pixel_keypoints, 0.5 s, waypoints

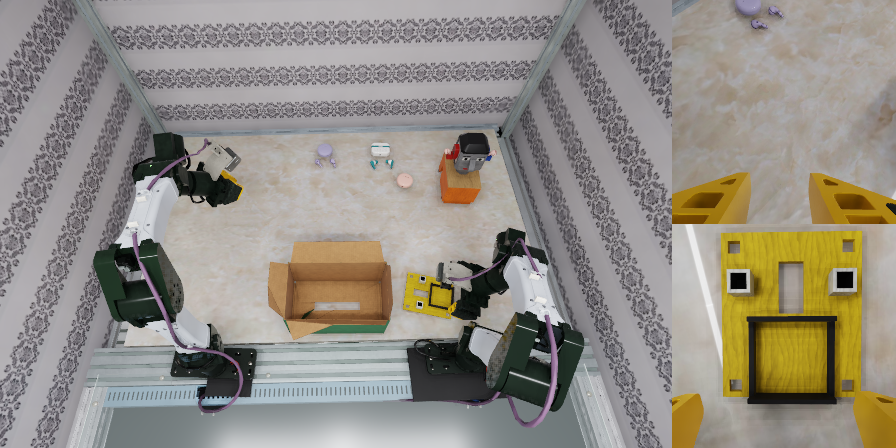R 297 176 920, -41 40 82, 21 -83 51, 77. L -254 -98 929, 57 -5 82, 67 60 -43, 29. Camera 956, -1 -49 -87

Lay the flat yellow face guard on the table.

R639592549604635546607580545 L359440500407452498394434502
